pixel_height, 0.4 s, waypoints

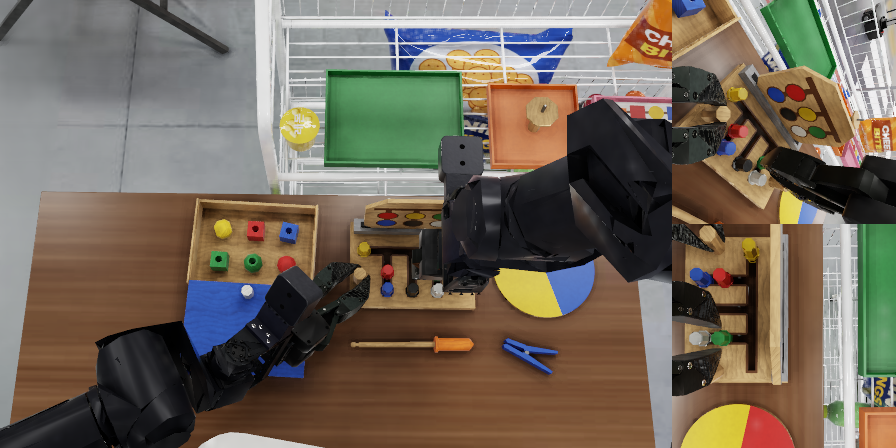R 138 1018 257, 0 100 10, 100 0 -1, 23. L 31 1020 254, 60 55 58, 69 0 -72, 16. Camera 1070, 0 95 31, 100 0 0

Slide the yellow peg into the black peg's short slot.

R441266072501500500503 L356280041498500502484
